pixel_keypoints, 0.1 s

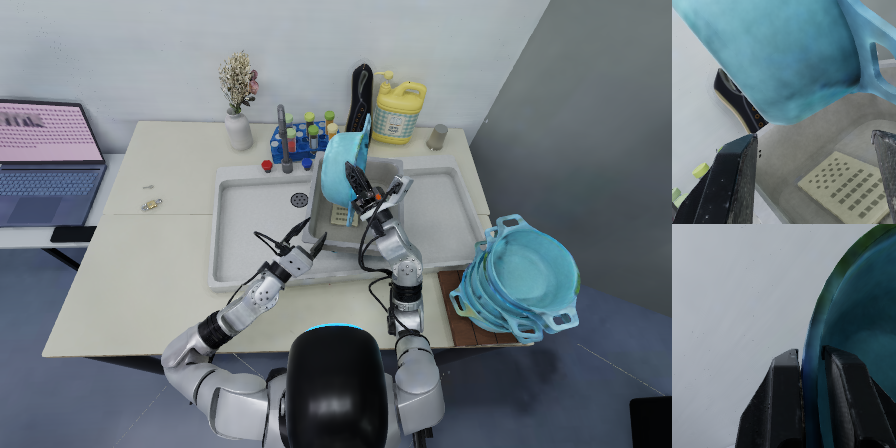R 30 -114 660, -48 -87 9, 40 -13 91, 7. L -46 11 718, 59 -74 31, 71 66 23, 44. Camera 868, 5 -51 -86

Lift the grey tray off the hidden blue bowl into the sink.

R561506498530428499535426488 L445566498494526513473490511
